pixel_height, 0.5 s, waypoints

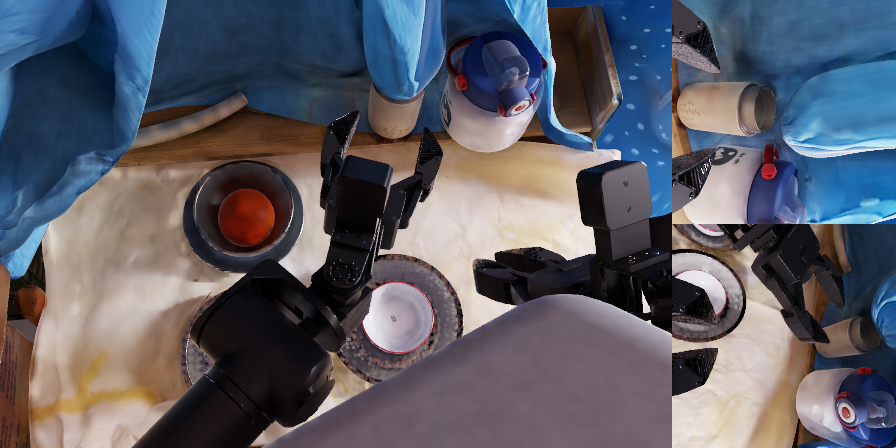R 165 732 224, -36 80 48, 91 20 36, 22. L 66 757 406, 26 26 93, 96 0 -27, 75. Camera 887, 0 94 34, 100 0 0

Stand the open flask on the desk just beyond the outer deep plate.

R492263155 L395101126501499500497
